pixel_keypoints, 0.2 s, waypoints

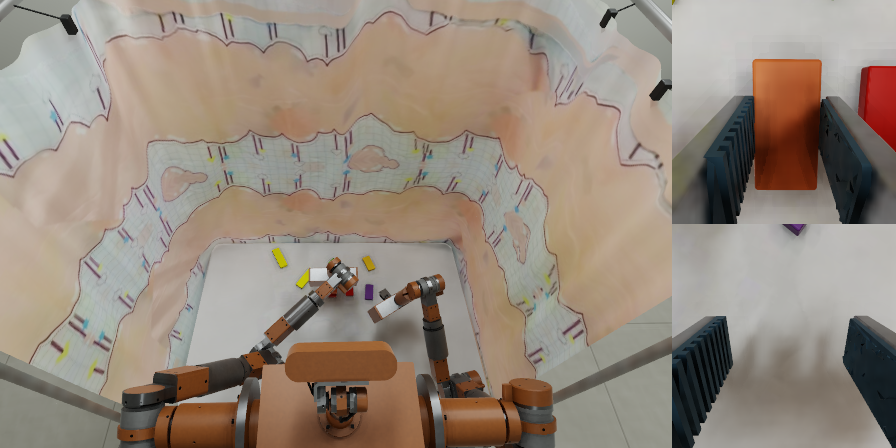R 164 284 1329, -15 37 92, 85 -42 31, 51. L -11 214 1423, -2 34 94, 100 -1 2, 28. Camera 1336, 1 -57 -82

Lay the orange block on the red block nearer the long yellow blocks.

R559617500541634501556620498 L497580502500590502494591502
